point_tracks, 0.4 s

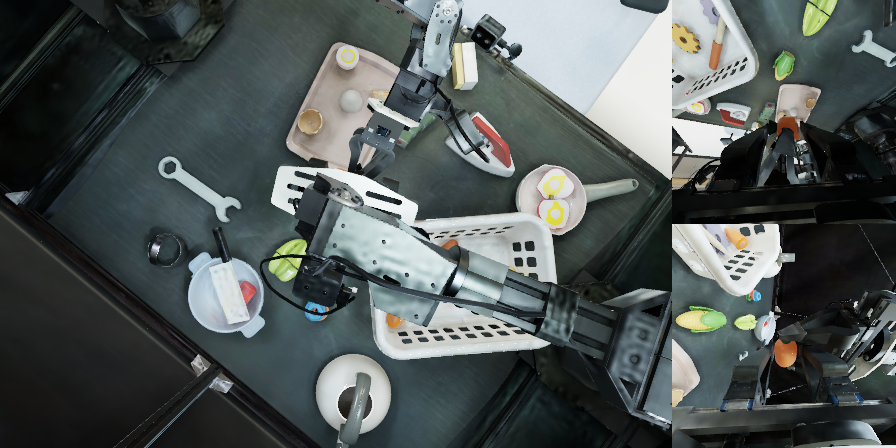R 20 -49 552, -40 85 34, -13 31 -94, 30. L 21 -51 551, 9 -21 97, -96 -27 3, 45. Camera 757, 0 -8 -100
0: (393.8, 95.7, 0.511)
1: (353.8, 181.3, 0.575)
2: (349.9, 190.2, 0.528)
10: (346.7, 197.9, 0.434)
11: (328.2, 176.8, 0.552)
12: (377.6, 190.5, 0.550)

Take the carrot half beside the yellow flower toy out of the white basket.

0: (393.5, 95.9, 0.511)
1: (352.6, 184.1, 0.561)
2: (351.1, 187.7, 0.542)
10: (346.6, 198.0, 0.434)
11: (345.2, 181.8, 0.551)
12: (360.3, 186.0, 0.551)
